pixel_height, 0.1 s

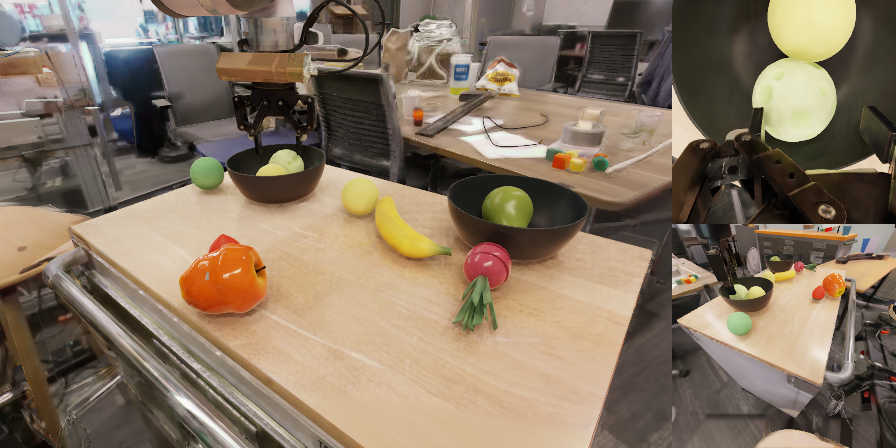R -110 227 714, -1 100 0, -99 -1 12, 71. Camera 292, -2 47 88, 100 3 0

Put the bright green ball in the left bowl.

R261139089500475498501
